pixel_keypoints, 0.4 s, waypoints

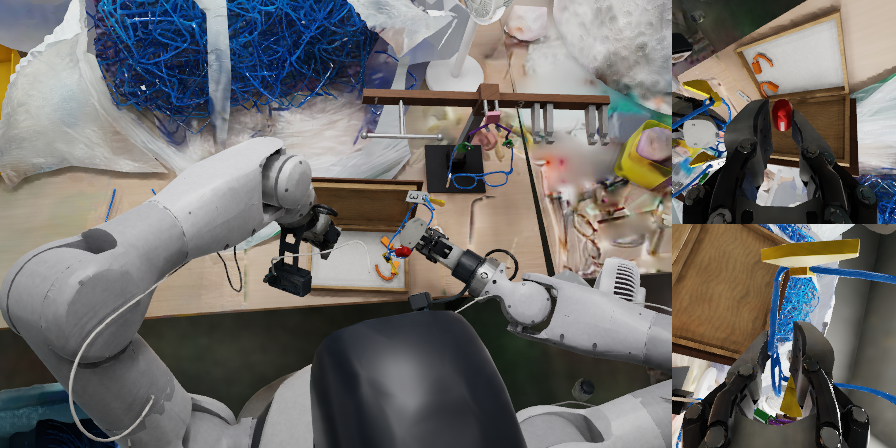R 132 11 1028, -81 -51 28, -23 -16 -96, 17. L -20 37 983, 29 43 85, -88 -23 42, 16. Camera 1144, 0 -34 -94

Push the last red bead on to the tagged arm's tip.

R627560500572510492570507508 L472470424511515414522513417
